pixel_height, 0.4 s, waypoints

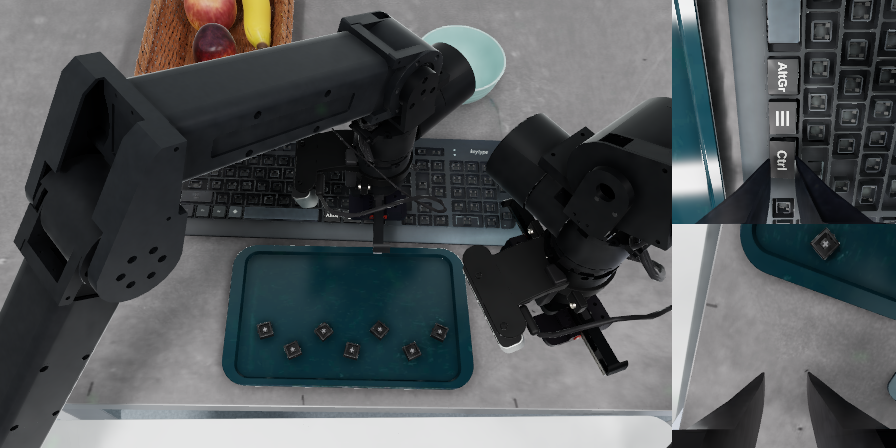R 196 538 201, 2 100 -1, -32 2 95, 24. L 47 591 347, 0 100 5, 4 -5 100, 11. Camera 623, 0 87 48, 100 0 0

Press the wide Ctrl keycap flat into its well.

R536311084501501501499 L376213024500500500495
